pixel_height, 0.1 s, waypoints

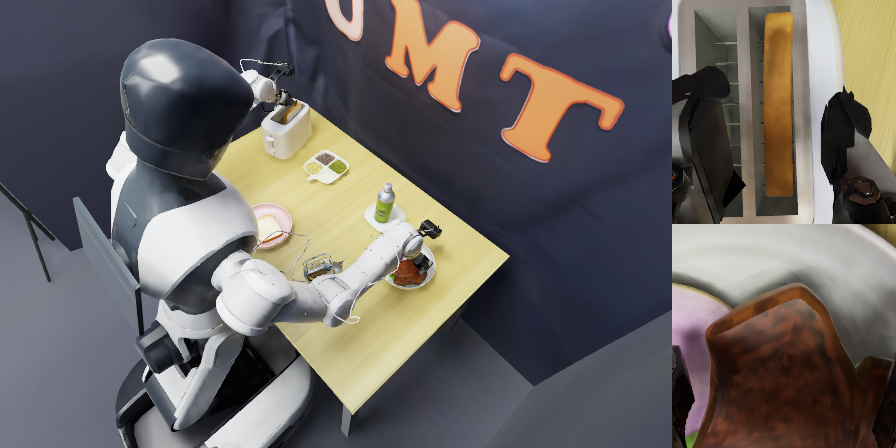R 292 1230 717, 36 91 21, 64 -7 -77, 82. L -179 1025 1332, 38 71 60, 84 0 -54, 35. Camera 1256, 0 81 58, 100 0 0

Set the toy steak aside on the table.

R418262025500500500479 L290101231500502500499
